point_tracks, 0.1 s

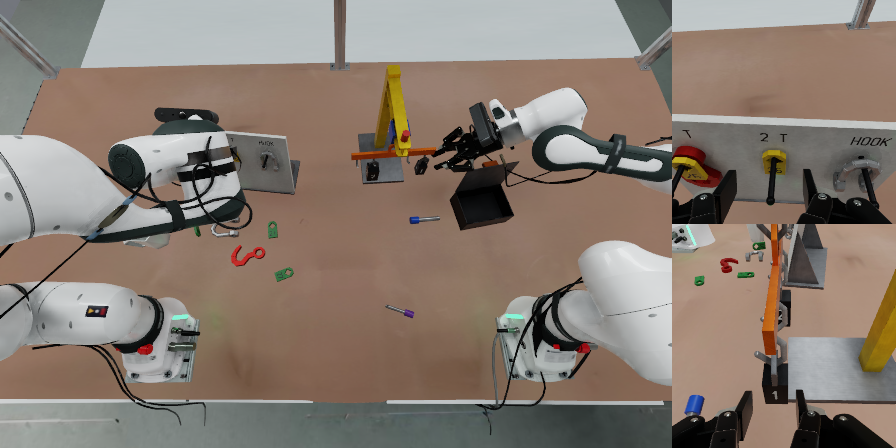R 301 -190 917, -78 29 55, -8 -93 36, 41. L -307 -197 811, 6 -31 95, 100 6 -5, 59. Camera 935, -1 -36 -93
0: (478.8, 143.1, 0.850)
1: (439.0, 169.2, 0.906)
2: (434.9, 151.8, 0.928)
10: (197.4, 153.7, 0.697)
11: (234.4, 150.2, 0.809)
12: (205.2, 148.7, 0.813)

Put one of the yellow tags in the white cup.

0: (478.7, 143.1, 0.850)
1: (439.0, 169.3, 0.906)
2: (434.9, 151.9, 0.928)
10: (202.4, 155.0, 0.715)
11: (237.7, 155.7, 0.831)
12: (209.0, 153.6, 0.833)
